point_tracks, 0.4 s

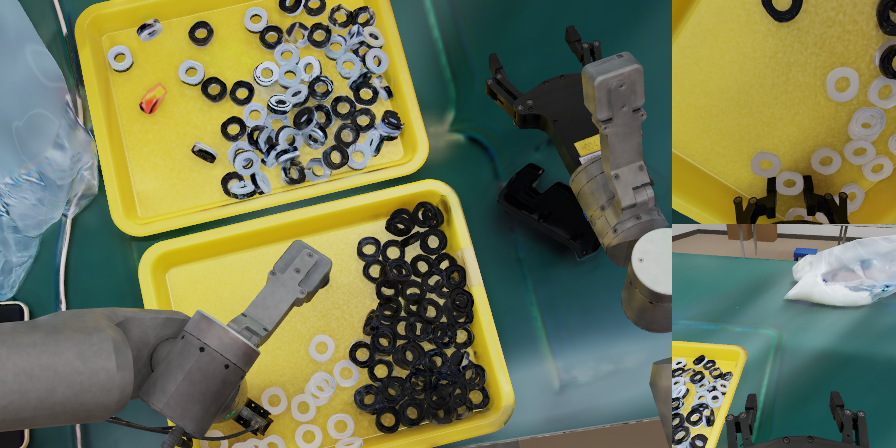R 188 -157 1023, -32 -81 49, 94 -34 5, 70. L -103 176 1075, 0 24 97, 83 54 -13, 25. Camera 1098, 0 -24 -97
0: (592.2, 156.5, 0.965)
1: (491.8, 72.3, 1.021)
2: (581.0, 40.6, 1.025)
10: (217.6, 391.9, 0.958)
11: (249.9, 415.3, 1.072)
12: (212.1, 389.5, 1.078)

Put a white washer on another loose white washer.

10: (215.6, 391.5, 0.954)
11: (245.4, 412.9, 1.068)
12: (213.5, 391.4, 1.073)
